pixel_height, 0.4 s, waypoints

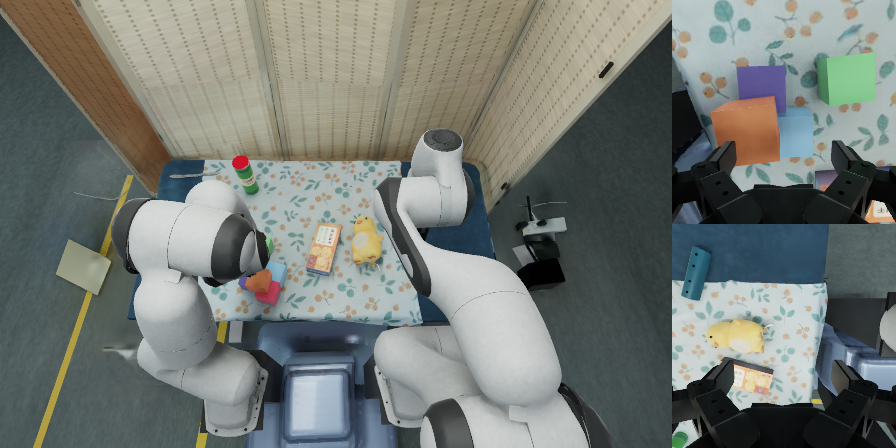R 211 835 431, 3 100 -1, 5 -1 -100, 85. L -255 1149 445, 1 100 2, 27 -2 96, 85. Camera 1340, 1 89 45, 100 -1 0

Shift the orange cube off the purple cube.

L258268172501487500501
